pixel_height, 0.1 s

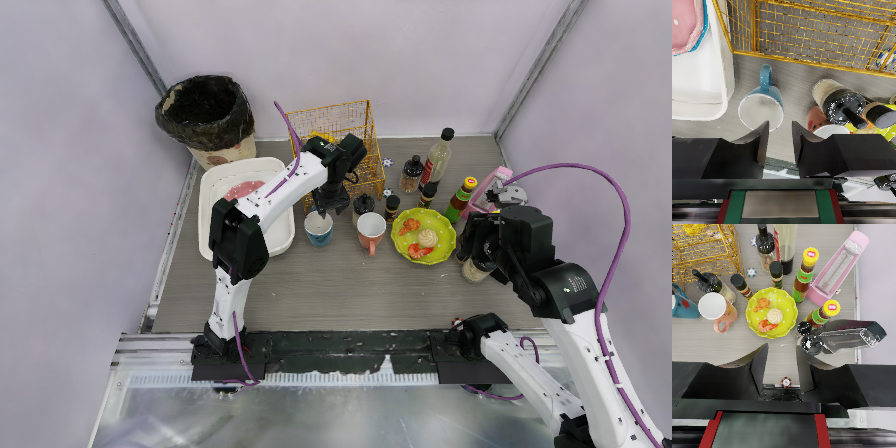R 295 612 320, -1 58 81, 100 0 1, 43. L -35 708 460, -14 94 30, 94 2 35, 36. Camera 849, -2 86 51, 100 3 0

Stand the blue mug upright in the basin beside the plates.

R474237238500500500501 L331213133500500499501
